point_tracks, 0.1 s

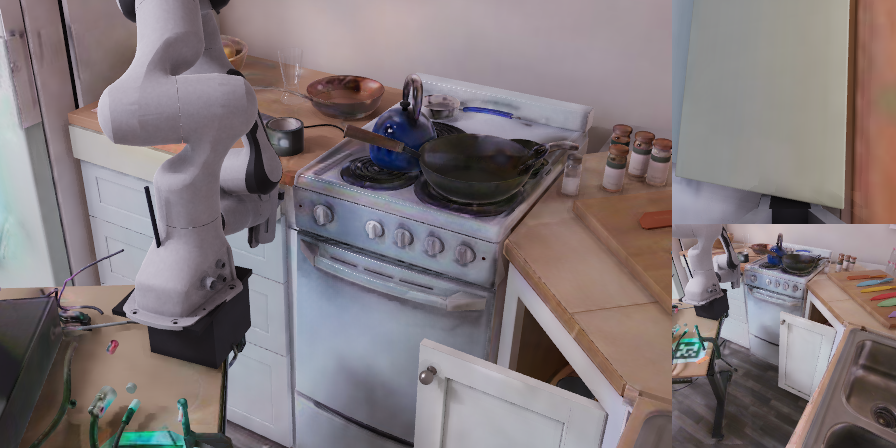R -132 -67 1962, 44 -21 87, 9 -96 -27, 0. Camera 856, 0 -87 -50
0: (252.5, 205.1, 1.858)
1: (279.3, 199.5, 1.965)
2: (279.9, 191.2, 1.960)

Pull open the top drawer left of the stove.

0: (229.4, 209.5, 1.835)
1: (254.3, 206.1, 1.947)
2: (255.0, 197.7, 1.943)
